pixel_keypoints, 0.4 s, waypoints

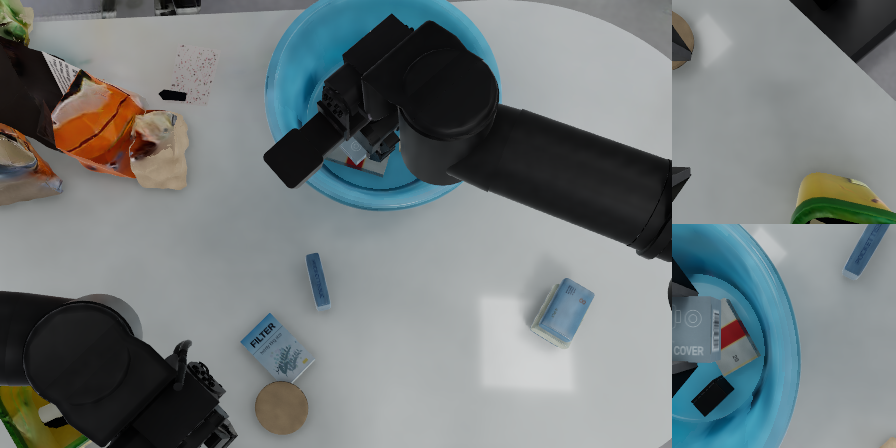R 33 -115 767, 0 12 99, -67 -74 9, 46. L -167 216 721, -8 23 97, -72 -68 10, 76. Camera 848, 0 -30 -95

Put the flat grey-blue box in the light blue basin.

R527347637539406618510359617 L442794547407735537473822543
